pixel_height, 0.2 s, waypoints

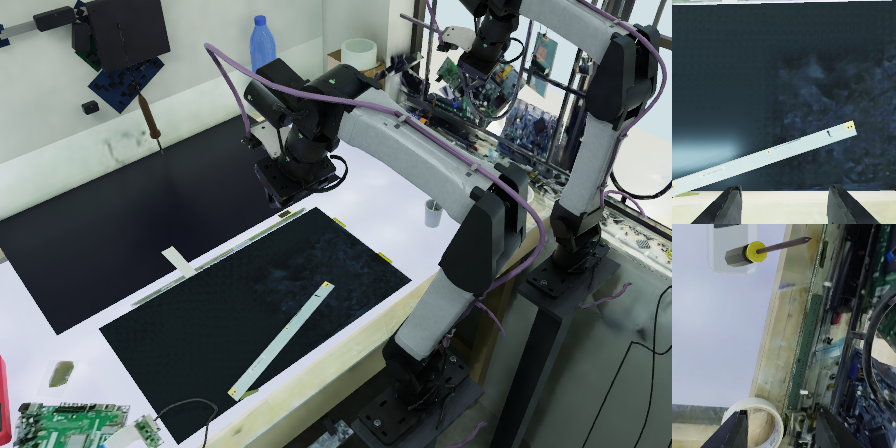R 279 601 1102, -10 92 38, 57 -26 78, 27. L -82 575 697, -30 89 34, 76 1 65, 33. Camera 870, 0 67 74, 100 0 0

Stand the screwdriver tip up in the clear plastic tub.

R475075295493517529501 L283196295500500500501
